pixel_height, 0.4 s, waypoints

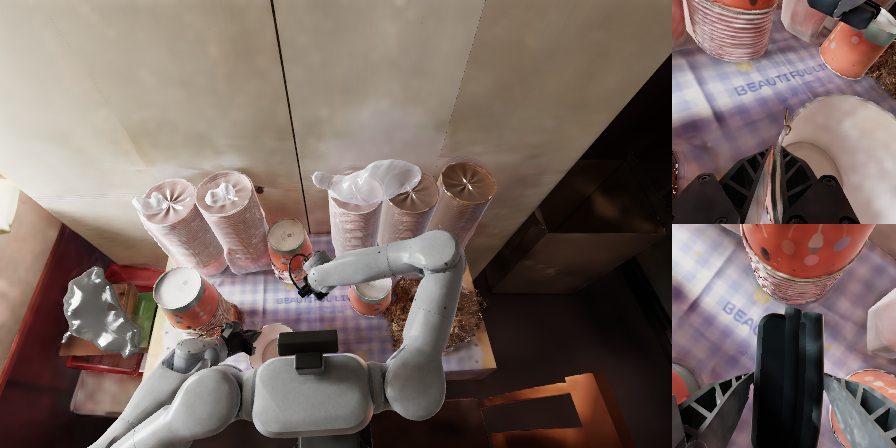R -76 1115 449, -14 96 23, 78 -4 63, 53. L -261 1159 299, 53 70 48, 82 -29 -49, 6. Camera 1283, -1 85 53, 100 1 0

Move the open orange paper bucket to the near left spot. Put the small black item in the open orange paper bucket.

R301305186497450496459 L259334130501501500520
